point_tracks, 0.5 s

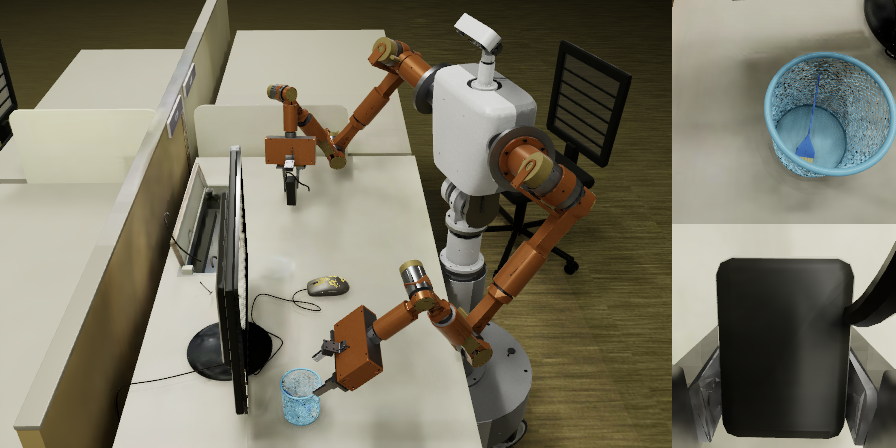R -141 -127 2206, 0 95 32, -100 -3 7, 30. L -35 310 1445, -72 58 39, -4 -59 80, 84. Camera 1237, 0 -83 -56
0: (290.8, 146.7, 2.168)
1: (299.2, 184.1, 2.205)
2: (283.7, 183.7, 2.208)
10: (361.6, 344.0, 1.398)
11: (318.6, 354.8, 1.487)
12: (319.8, 393.1, 1.403)

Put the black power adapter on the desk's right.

0: (291.5, 154.2, 2.184)
1: (298.0, 191.2, 2.220)
2: (285.9, 190.8, 2.223)
10: (361.2, 344.4, 1.395)
11: (318.6, 355.3, 1.484)
12: (319.7, 393.6, 1.401)
